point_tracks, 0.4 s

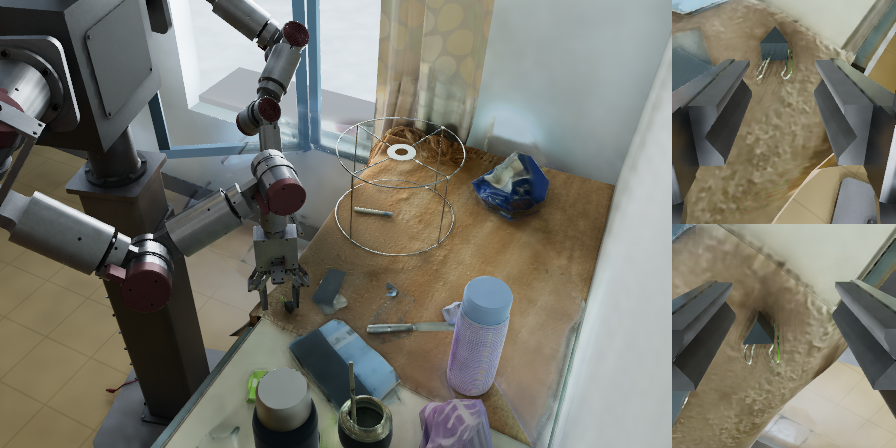R -116 165 1297, -1 75 66, -99 7 -9, 52. L -120 85 1379, 11 99 -12, -99 9 -12, 33. Camera 1041, 0 -76 -65
0: (277.2, 262.2, 1.218)
1: (297.5, 301.8, 1.300)
2: (263.2, 304.6, 1.294)
10: (276.9, 208.9, 1.393)
11: (270.0, 263.3, 1.375)
12: (294.0, 260.9, 1.382)

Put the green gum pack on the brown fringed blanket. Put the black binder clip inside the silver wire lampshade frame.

0: (257.7, 299.9, 1.116)
1: (281.2, 341.8, 1.195)
2: (243.6, 342.2, 1.194)
10: (276.8, 208.9, 1.393)
11: (269.8, 263.3, 1.375)
12: (294.2, 260.9, 1.382)
